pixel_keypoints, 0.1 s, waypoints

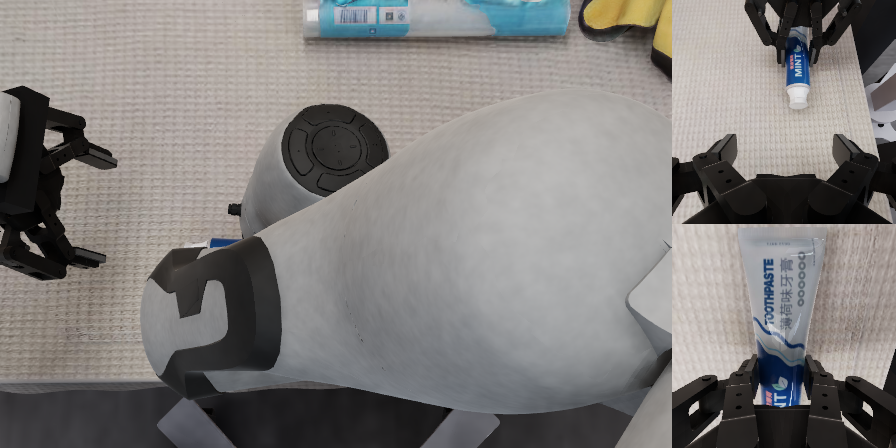R -69 34 832, -21 25 95, -3 97 -26, 35. L -218 -13 764, 52 25 82, -4 96 -26, 85. Camera 851, 0 -26 -96

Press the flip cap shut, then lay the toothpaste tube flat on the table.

R460497523441526514440555525 L146433484251577485265405486
